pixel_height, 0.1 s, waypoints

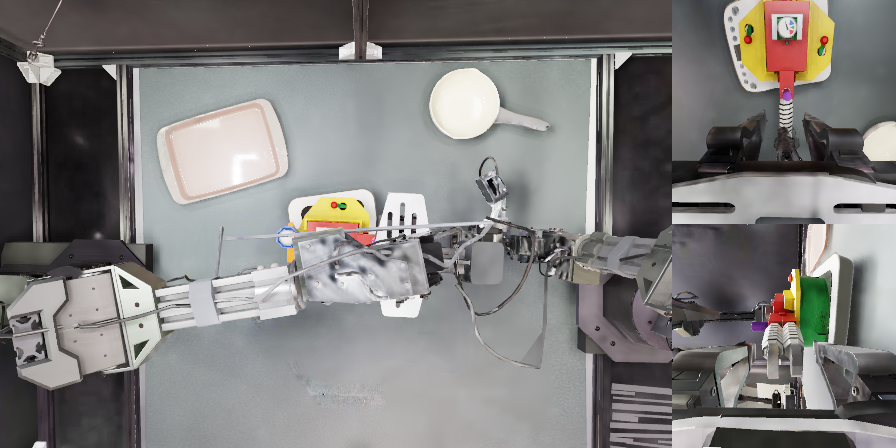R 84 677 -52, -100 2 5, 2 100 0, 54. L 47 593 -51, -2 100 0, 4 0 100, 36. Camera 773, -6 100 -3, 100 6 0

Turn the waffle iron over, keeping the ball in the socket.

R410245098500500501502 L374253223501497493501
